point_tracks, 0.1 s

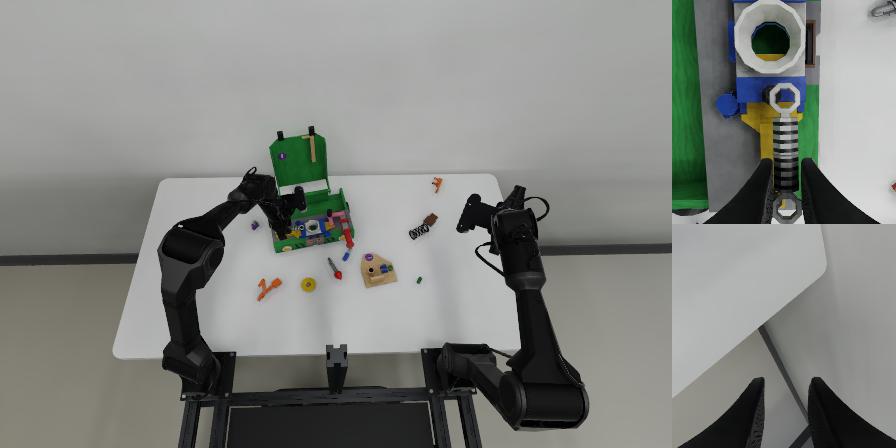R 373 -12 783, 36 -9 93, 29 -93 -20, 23. L -143 11 1023, 18 48 86, 22 83 -51, 12. Camera 991, 1 -50 -87
0: (507.9, 223.2, 0.671)
1: (499.3, 227.5, 0.787)
2: (506.7, 209.6, 0.778)
10: (273.3, 206.3, 0.920)
11: (287.8, 232.4, 1.015)
12: (286.2, 223.1, 1.032)

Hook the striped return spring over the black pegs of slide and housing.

0: (508.0, 223.3, 0.671)
1: (499.4, 227.4, 0.787)
2: (506.7, 209.7, 0.778)
10: (273.1, 204.4, 0.921)
11: (287.4, 228.1, 1.020)
12: (286.3, 222.3, 1.030)
